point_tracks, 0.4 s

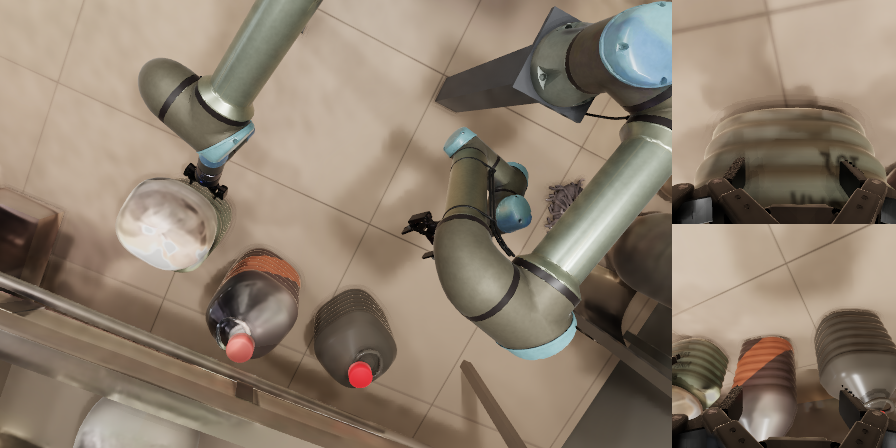R 211 55 1125, -57 27 78, 63 75 20, 88. L -448 -116 1402, -37 28 88, 81 56 17, 87. Camera 1531, 5 22 -97
0: (448.0, 233.1, 1.032)
1: (401.8, 229.4, 1.114)
2: (425.1, 258.6, 1.136)
10: (207.5, 176.2, 1.296)
11: (217.6, 198.7, 1.411)
12: (190.3, 180.7, 1.393)

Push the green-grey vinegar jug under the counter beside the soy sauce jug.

0: (448.0, 233.1, 1.032)
1: (401.8, 229.3, 1.114)
2: (425.1, 258.6, 1.136)
10: (205.1, 178.1, 1.290)
11: (215.3, 201.4, 1.404)
12: (187.4, 183.8, 1.386)
